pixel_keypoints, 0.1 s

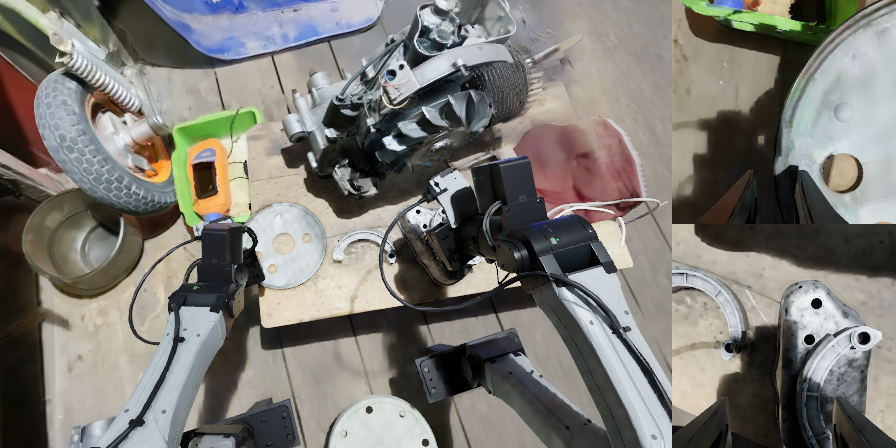R 176 14 617, -24 -3 97, 84 -50 19, 52. L -195 77 729, -14 -13 98, 94 -34 8, 21. Camera 750, 0 -27 -96

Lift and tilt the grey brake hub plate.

R636527456568525455607494463 L394581508411552506394561507
